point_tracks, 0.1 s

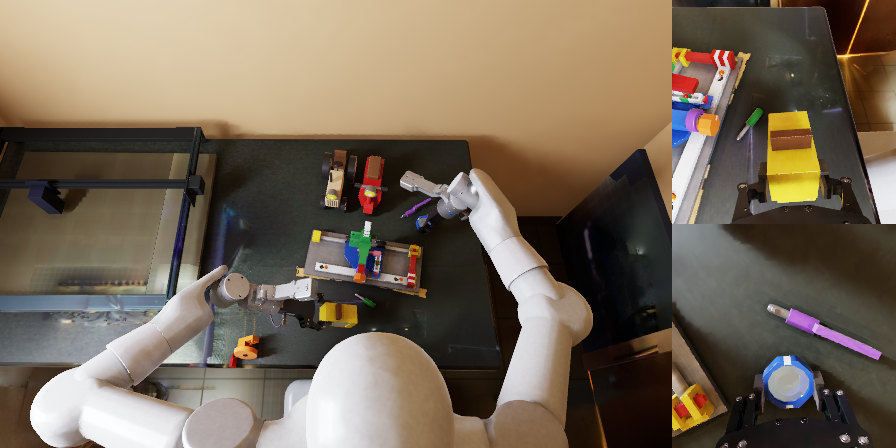R 262 -3 1281, -21 28 94, 54 -76 35, 44. L -28 220 1096, 81 28 52, 0 88 -48, 46. Camera 1191, 0 -42 -91
0: (444.5, 210.1, 1.168)
1: (421.1, 231.4, 1.270)
2: (431.5, 214.6, 1.292)
10: (282.6, 303.6, 1.033)
11: (324.5, 325.7, 1.080)
12: (324.8, 299.8, 1.111)

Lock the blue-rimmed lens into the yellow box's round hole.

0: (443.7, 209.7, 1.168)
1: (424.0, 225.2, 1.277)
2: (427.2, 219.9, 1.284)
10: (282.0, 303.5, 1.035)
11: (324.0, 316.7, 1.092)
12: (324.1, 308.4, 1.102)
